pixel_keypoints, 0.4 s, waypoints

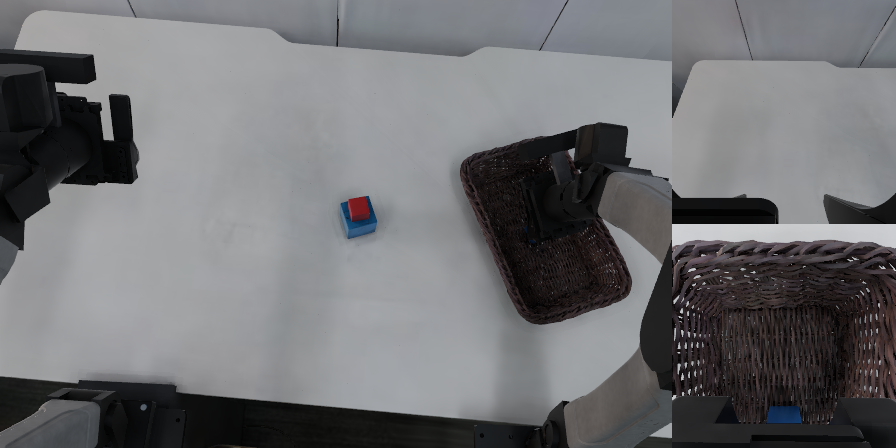R 335 16 895, -12 5 99, 95 -27 13, 26. L -296 -87 694, 2 -43 90, 100 6 1, 74. Camera 877, 2 -35 -94

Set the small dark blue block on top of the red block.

R741468377689479396701474393 L226451501307402501234395501
